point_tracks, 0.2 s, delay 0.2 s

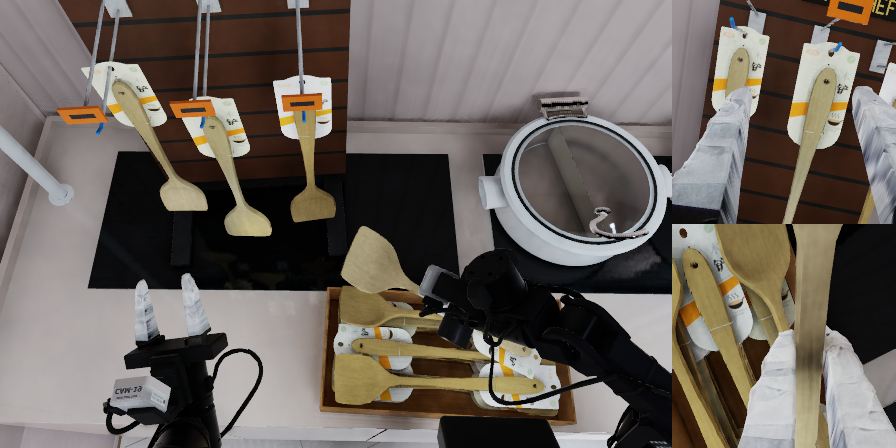R 148 115 790, -50 -5 86, 44 -88 20, 16. L -196 73 581, -17 -98 -8, 97 -15 -17, 50. Camera 1042, 0 -42 -91
0: (490.6, 313.6, 0.686)
1: (426.9, 308.2, 0.786)
2: (436.1, 287.3, 0.793)
10: (184.7, 388.4, 0.591)
11: (192.9, 283.8, 0.575)
12: (136.7, 292.0, 0.587)

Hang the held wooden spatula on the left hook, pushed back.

0: (489.3, 290.6, 0.644)
1: (419.6, 244.0, 0.718)
2: (430.2, 237.3, 0.725)
10: (206.2, 382.8, 0.627)
11: (193.8, 284.4, 0.610)
12: (157.0, 296.6, 0.646)
